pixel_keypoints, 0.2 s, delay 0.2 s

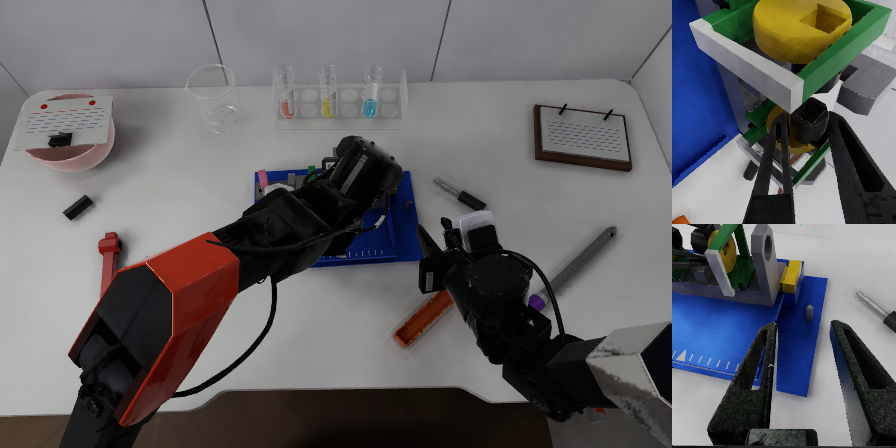R 137 6 651, -28 -65 71, 96 -26 14, 30. L 21 -60 693, 13 -35 93, -5 -94 -34, 21. Camera 696, 0 -46 -89

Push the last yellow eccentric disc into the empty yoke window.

R640604500579515500615500500 L509479500517426502518455497
